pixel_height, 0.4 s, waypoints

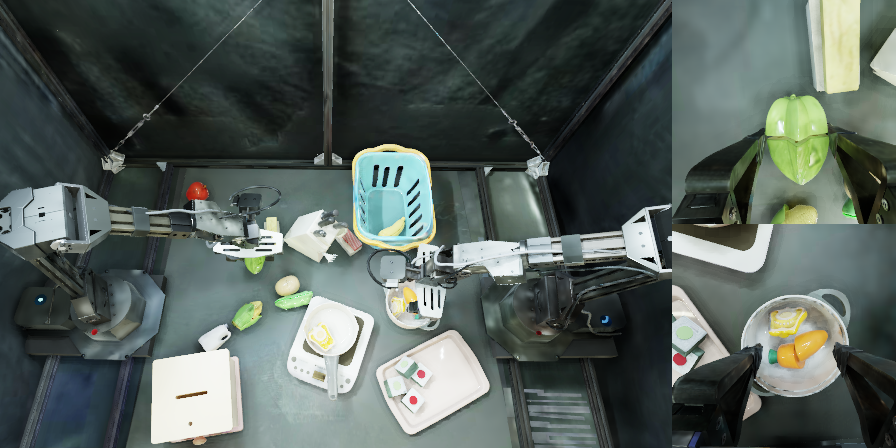R 182 902 283, -28 96 2, 8 1 100, 60. L -176 962 392, 0 99 17, 100 0 1, 49. Camera 1002, 2 89 45, 100 -2 0

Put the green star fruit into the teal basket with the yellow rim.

R411294100500500500501 L262244114506515497456
